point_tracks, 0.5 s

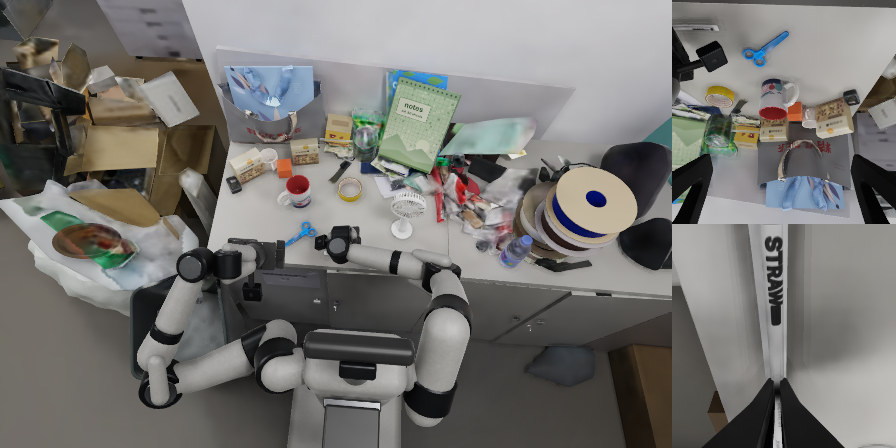R 59 96 1354, 21 47 86, 5 -88 47, 4. L -187 63 1041, 6 -12 99, -100 -5 5, 89. Camera 1270, -1 -46 -89
0: (346.9, 236.9, 1.251)
1: (353.7, 256.3, 1.348)
2: (353.9, 249.8, 1.359)
10: (249.8, 258.2, 0.922)
11: (241.2, 247.5, 1.044)
12: (283.6, 249.8, 1.038)

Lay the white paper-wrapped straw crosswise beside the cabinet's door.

0: (346.3, 236.7, 1.259)
1: (352.5, 255.5, 1.357)
2: (352.9, 250.0, 1.367)
